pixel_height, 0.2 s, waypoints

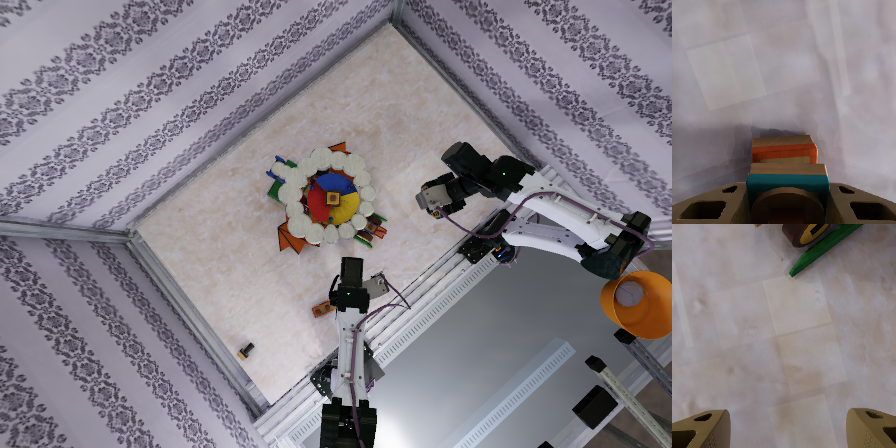R 257 830 150, -45 87 -19, -40 -1 92, 50. L 51 913 -116, 15 99 -8, 39 -13 -91, 31. Camera 950, -1 99 11, 100 1 0

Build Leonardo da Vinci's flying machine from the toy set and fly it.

R429203120500501500501 L355296030506500511469
